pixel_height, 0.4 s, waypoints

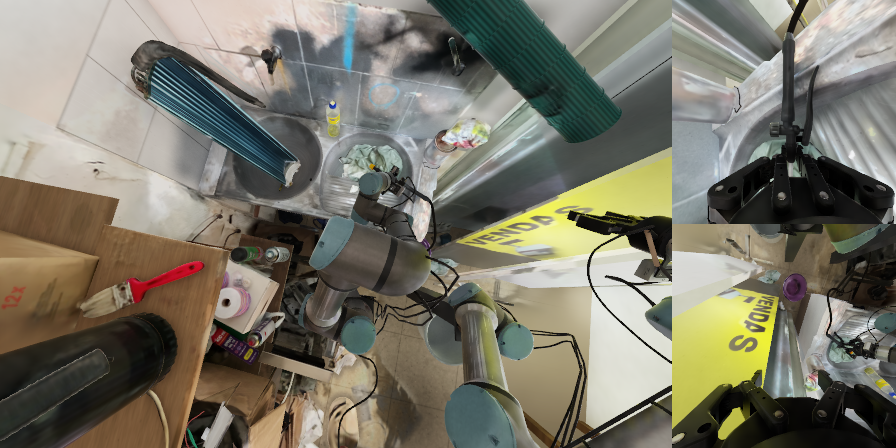R 630 559 101, -1 88 48, -100 -2 2, 88. L 244 967 340, 46 82 33, -43 53 -73, 18. Camera 971, -2 99 14, 100 2 0

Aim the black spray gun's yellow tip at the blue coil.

L394179012500500500482
